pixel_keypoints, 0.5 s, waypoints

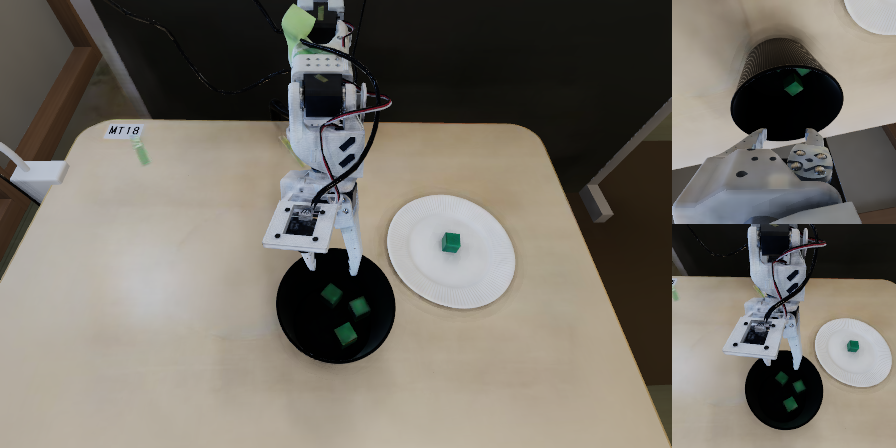R -5 38 366, -1 91 42, 98 9 -16, 34. Camera 456, 4 -54 -84

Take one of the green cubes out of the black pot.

R504445464476614473528602525
